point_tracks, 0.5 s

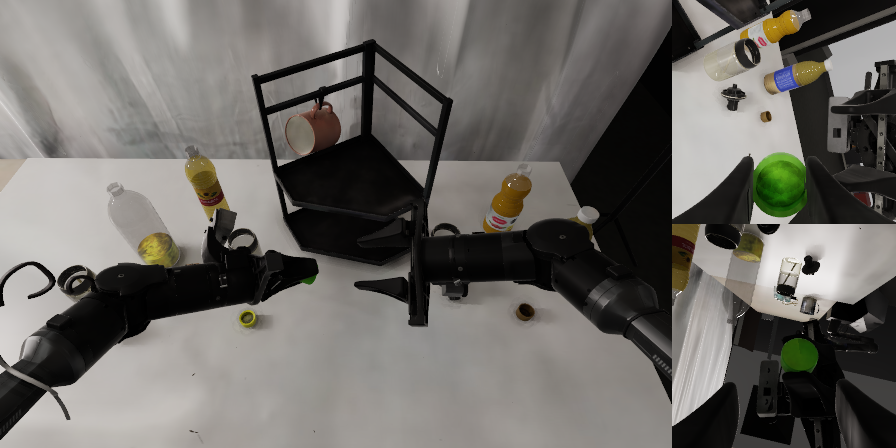R 42 53 513, -91 9 40, -8 92 -39, 56. L -46 64 530, 86 -8 49, 44 -35 -83, 31. Camera 717, -3 -62 -79
0: (460.4, 258.3, 0.465)
1: (368.8, 237.3, 0.528)
2: (366.2, 291.2, 0.498)
10: (214.7, 283.9, 0.470)
11: (310.0, 265.1, 0.508)
12: (296.4, 274.3, 0.551)

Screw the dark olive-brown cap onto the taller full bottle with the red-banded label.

0: (441.9, 257.1, 0.465)
1: (350.1, 236.6, 0.521)
2: (346.4, 289.5, 0.487)
10: (210.8, 281.2, 0.463)
11: (306.8, 257.5, 0.499)
12: (296.5, 268.1, 0.538)
